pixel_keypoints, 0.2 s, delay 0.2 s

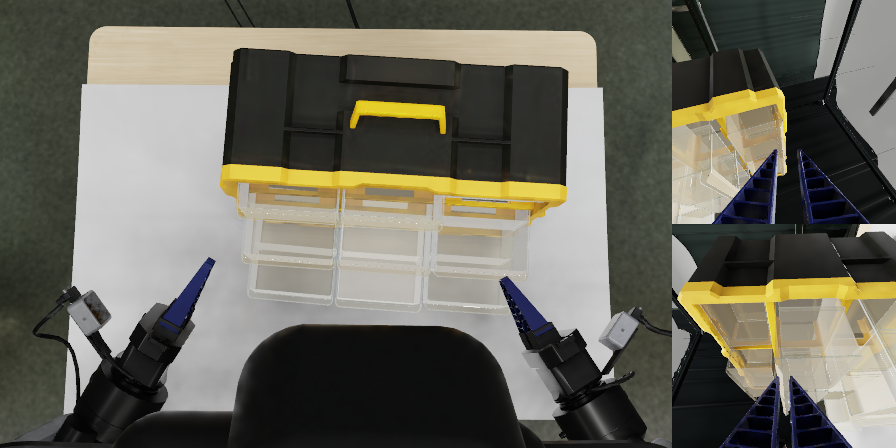R 214 75 1039, -47 -87 14, 0 16 99, 12. L -150 49 954, 49 -86 -15, -2 16 -99, 22. Camera 1233, 0 -16 -99

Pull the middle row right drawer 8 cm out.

R719722500674591495667595505 L322695500367571498373558502
